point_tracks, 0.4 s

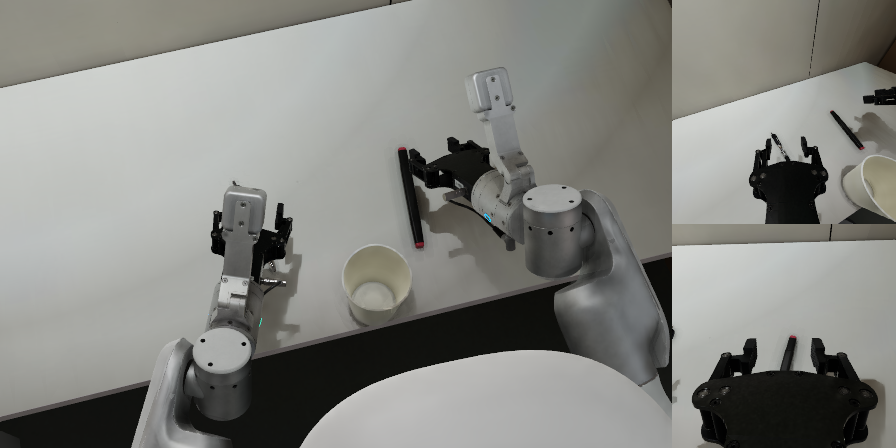R 130 -90 1095, -37 -40 84, 92 -30 26, 48. L -102 -12 1068, 5 -66 75, 100 9 1, 55. Camera 1125, 0 -38 -93
0: (485.5, 187.4, 0.994)
1: (413.2, 161.1, 1.086)
2: (460.6, 146.3, 1.104)
10: (241.0, 282.7, 0.978)
11: (284.2, 216.8, 1.068)
12: (224.3, 211.5, 1.067)

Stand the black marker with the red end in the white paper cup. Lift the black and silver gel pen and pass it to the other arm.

0: (447.0, 148.6, 1.043)
1: (396.4, 154.6, 1.155)
2: (441.8, 150.3, 1.167)
10: (265.2, 288.3, 1.011)
11: (292.8, 242.3, 1.122)
12: (238.0, 247.8, 1.120)
